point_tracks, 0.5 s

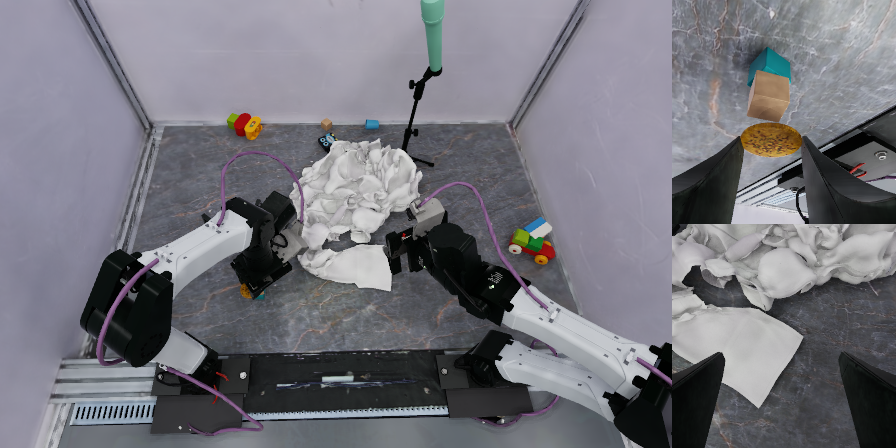R 146 37 836, -41 -47 78, 89 -38 23, 85. L -192 141 869, -5 53 85, 63 67 -39, 43. Camera 902, 2 -51 -86
0: (436.9, 272.8, 0.742)
1: (382.1, 250.8, 0.823)
2: (423.6, 231.8, 0.848)
10: (242.5, 262.8, 0.767)
11: (258.5, 296.9, 0.857)
12: (243.4, 276.5, 0.881)

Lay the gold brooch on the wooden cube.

0: (437.0, 272.9, 0.742)
1: (382.1, 251.0, 0.824)
2: (423.8, 231.9, 0.848)
10: (247.9, 261.2, 0.785)
11: (262.5, 292.1, 0.877)
12: (250.2, 276.2, 0.897)
